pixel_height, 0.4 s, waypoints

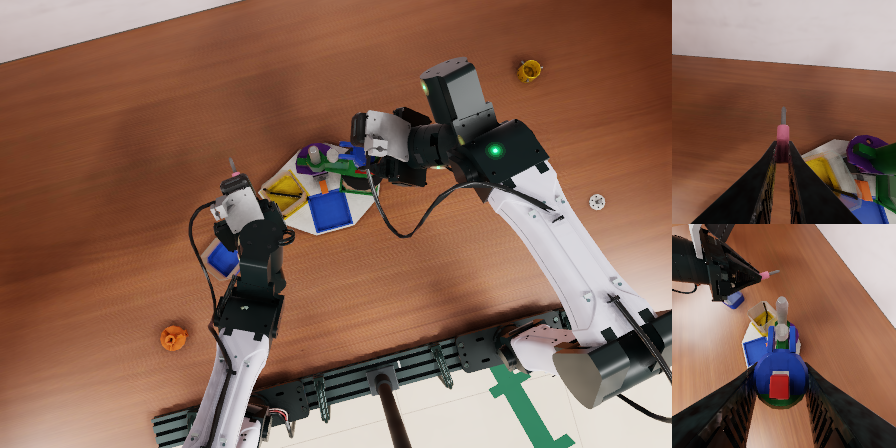R 50 688 138, -69 72 6, 8 0 100, 44. L -156 755 90, -31 51 80, 93 0 36, 12. Camera 888, 0 100 4, 100 0 0

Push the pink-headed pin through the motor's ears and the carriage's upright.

R368154200500500500490 L304222139499534500488
